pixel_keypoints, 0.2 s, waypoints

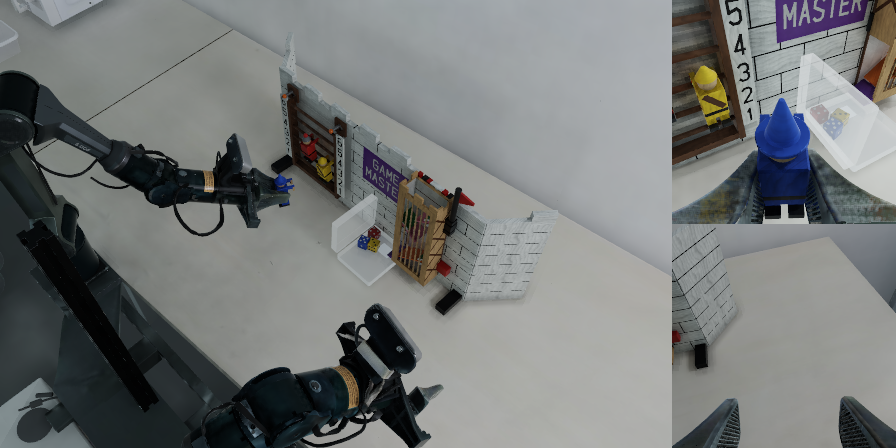R 102 184 761, 72 1 70, 50 69 -53, 55. L -103 -59 1140, 88 4 48, 29 76 -58, 21. Camera 1010, -1 -61 -79

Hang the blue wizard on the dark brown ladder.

R515746500564683502600760499 L383403508440400529435390517
